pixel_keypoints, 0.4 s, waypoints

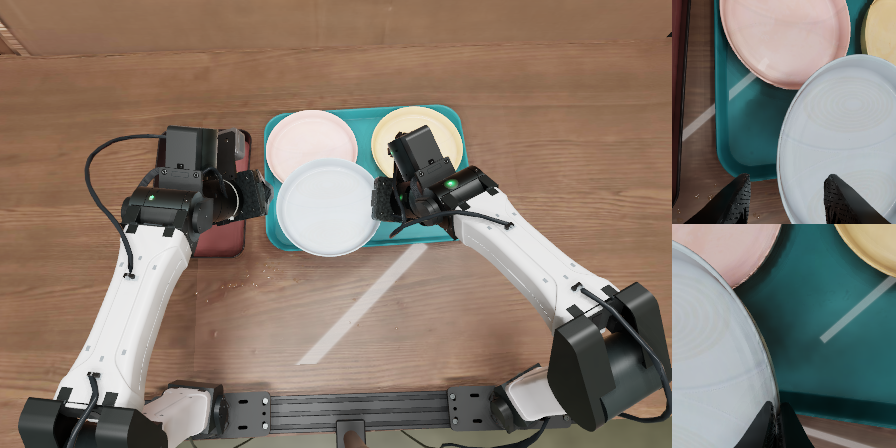R 79 -36 840, -35 1 94, 93 8 35, 3. L -124 -48 776, 36 -15 92, 91 -16 -39, 36. Camera 907, 0 -33 -94

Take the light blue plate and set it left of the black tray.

R581462494540466495550467493 L390472533444460532417468528
